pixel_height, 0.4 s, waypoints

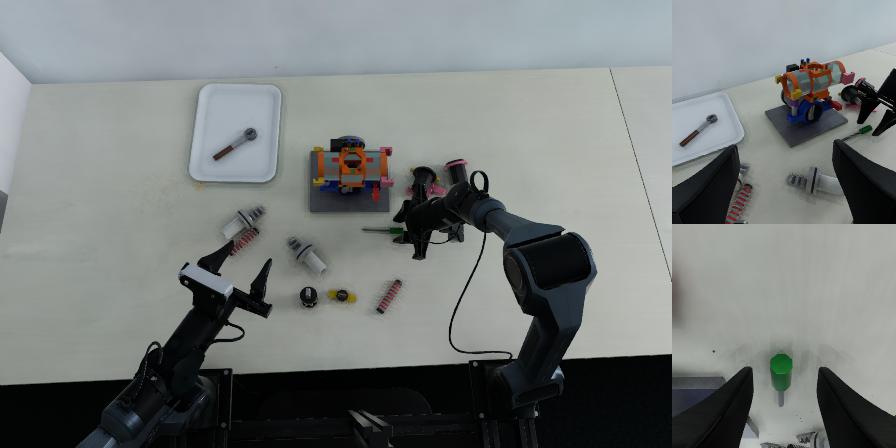R 152 971 336, -45 89 2, -5 -1 -100, 43. L -142 782 220, 43 23 87, 90 -1 -44, 73. Camera 993, 1 94 34, 100 -1 0

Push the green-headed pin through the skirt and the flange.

R397231014501500500499 L248257210499500500501
